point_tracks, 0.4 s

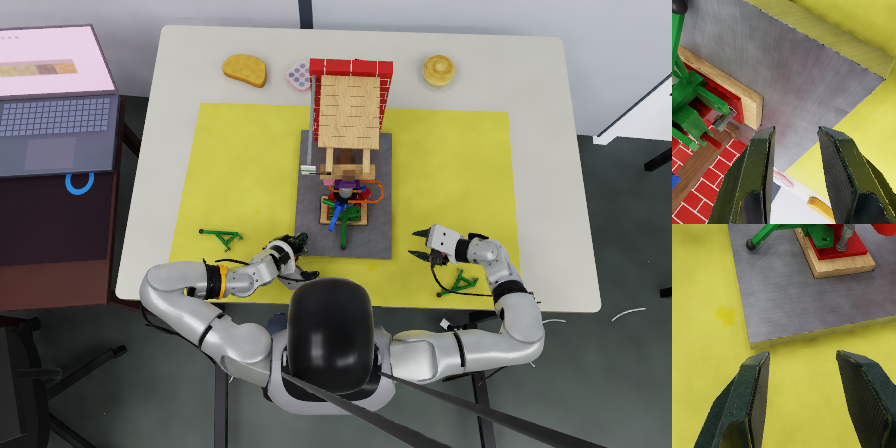R 176 43 990, -79 -11 61, 27 -94 19, 37. L -82 31 1012, 37 -34 86, -85 25 46, 24. Camera 1024, 1 -30 -96
0: (467.2, 251.1, 0.918)
1: (411.9, 255.5, 0.985)
2: (418.1, 231.2, 0.996)
10: (274.0, 259.4, 0.908)
11: (292.1, 240.0, 1.022)
12: (307.8, 235.5, 1.002)

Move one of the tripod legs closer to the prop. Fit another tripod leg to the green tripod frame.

0: (488.1, 259.4, 0.906)
1: (438.3, 278.4, 0.983)
2: (437.0, 252.4, 0.996)
10: (265.6, 253.9, 0.901)
11: (274.7, 240.7, 1.021)
12: (289.3, 230.4, 1.008)
